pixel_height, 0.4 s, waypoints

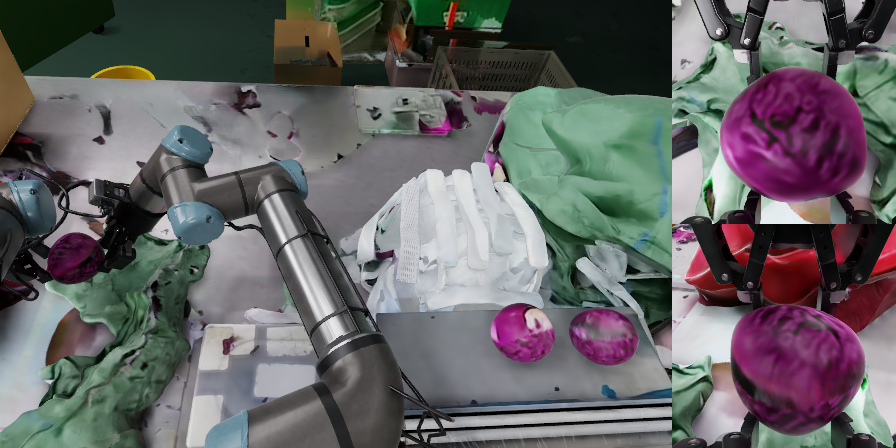R -382 745 504, -60 77 -21, -31 1 95, 52. L -473 736 471, 26 96 8, 32 -1 -95, 51. Camera 902, 6 77 63, 100 -8 0

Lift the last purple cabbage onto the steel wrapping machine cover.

R101254166500499501499 L047263174501500499501
